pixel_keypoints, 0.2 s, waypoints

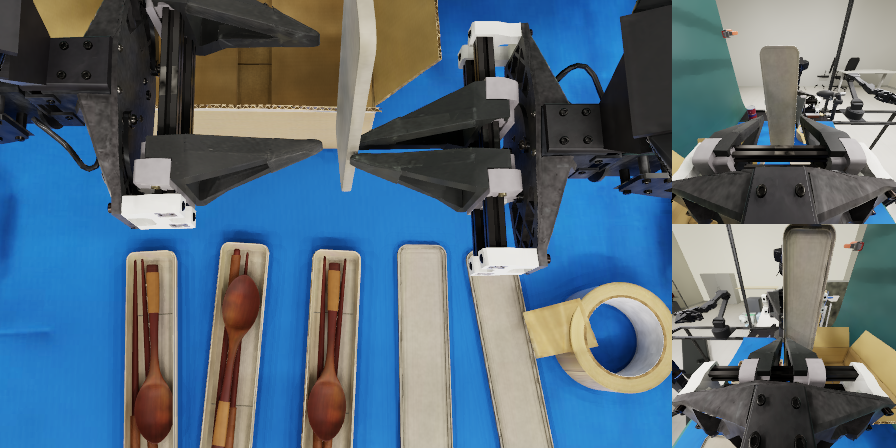R 22 -44 379, -100 1 -1, -1 -98 21, 2. L -21 -76 351, 100 -1 1, 2 98 -20, 60. Camera 681, 2 -21 -98

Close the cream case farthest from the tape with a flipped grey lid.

R728390500535412501535372499 L258307505468410505468203509
